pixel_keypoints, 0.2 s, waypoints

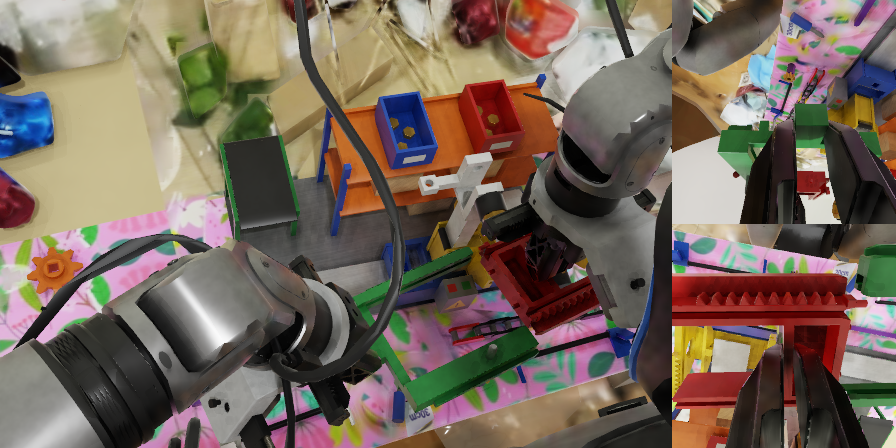R 157 35 590, -3 57 82, -89 36 -28, 5. L 19 95 558, 42 31 85, -46 -74 49, 16. Camera 715, 10 -45 -89

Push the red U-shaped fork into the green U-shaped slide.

R749421498713559498691574500 L447647500519679493533715507
